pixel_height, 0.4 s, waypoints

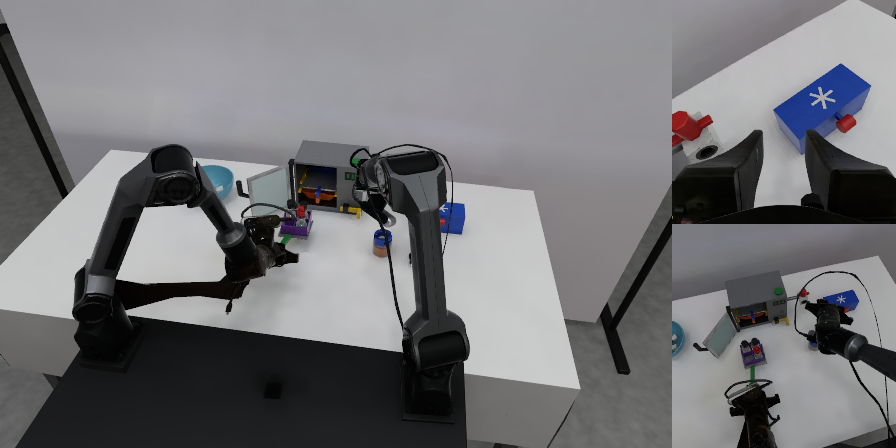R 177 727 979, 49 61 62, 71 13 -69, 29. L -149 819 859, 12 59 80, -99 -1 16, 20. Camera 888, 0 65 76, 100 0 0

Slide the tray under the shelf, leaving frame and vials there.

R405187164516516536495 L290224101503502498480
